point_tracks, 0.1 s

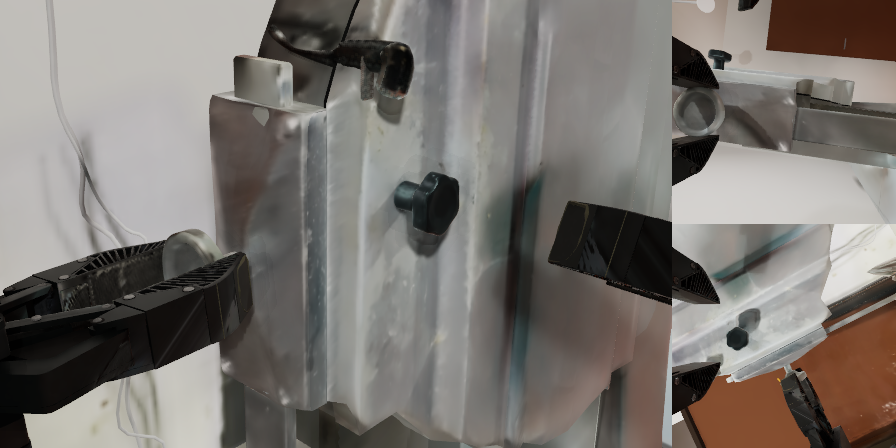R 110 10 372, -71 -24 66, -63 -20 -75, 56. L -65 25 425, 68 -26 68, -72 -12 68, 44. Camera 695, 0 -94 -35
0: (930.2, 344.1, 0.293)
1: (632.9, 263.9, 0.401)
2: (559.3, 231.2, 0.343)
10: (-46.1, 371.6, 0.344)
11: (160.1, 267.0, 0.447)
12: (243.1, 288.4, 0.403)

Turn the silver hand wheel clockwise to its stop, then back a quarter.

0: (930.3, 344.0, 0.293)
1: (633.0, 263.8, 0.401)
2: (559.3, 231.1, 0.343)
10: (-40.7, 379.5, 0.343)
11: (171.8, 257.3, 0.439)
12: (239.6, 313.4, 0.411)
